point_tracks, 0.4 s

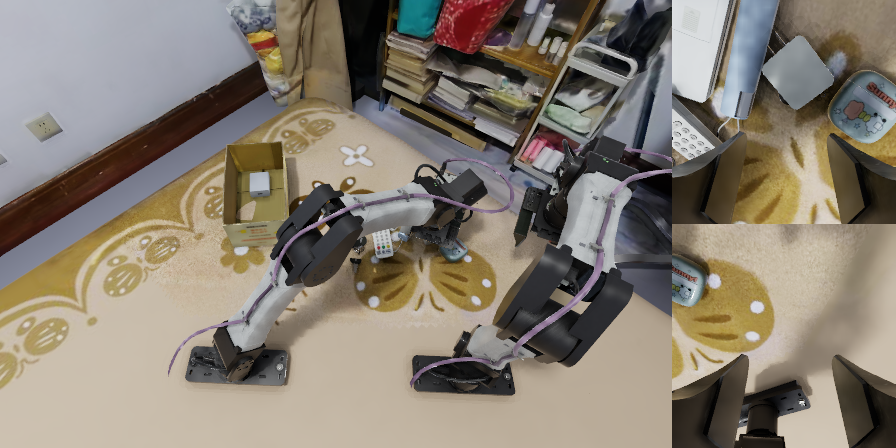R 409 44 780, 14 32 94, 91 32 -25, 70. L 214 28 917, 17 8 98, 93 33 -19, 67. Camera 846, 1 -55 -83
0: (561.7, 227.0, 0.668)
1: (515.0, 238.4, 0.791)
2: (561.1, 253.3, 0.769)
10: (429.0, 232.9, 0.800)
11: (443.7, 241.8, 0.909)
12: (408.2, 229.6, 0.926)

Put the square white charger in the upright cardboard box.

0: (591.6, 222.6, 0.627)
1: (539.0, 225.8, 0.753)
2: (587.3, 244.3, 0.731)
10: (450.3, 227.2, 0.808)
11: (450.6, 219.0, 0.928)
12: (415.2, 224.8, 0.925)
